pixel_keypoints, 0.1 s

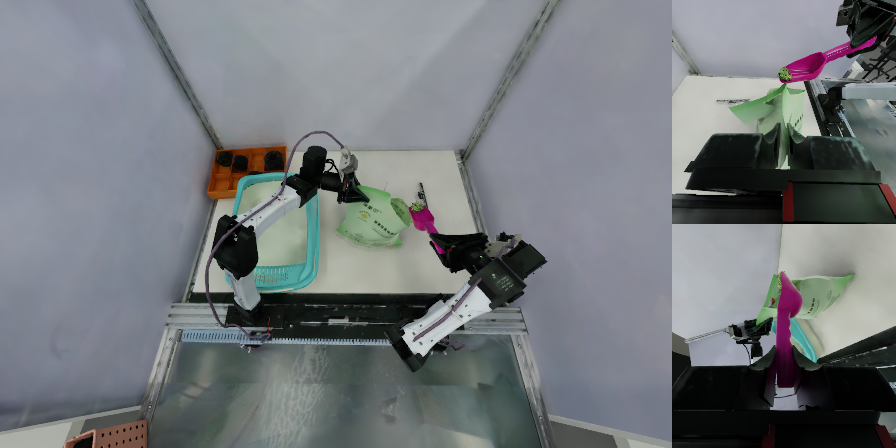R 267 42 700, -21 -51 83, 19 82 55, 20. L 95 -87 836, 98 19 2, -14 79 -59, 11. Camera 970, -3 -49 -87

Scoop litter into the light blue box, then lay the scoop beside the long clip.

R626569486597515483597524470 L492450502529464508529456500
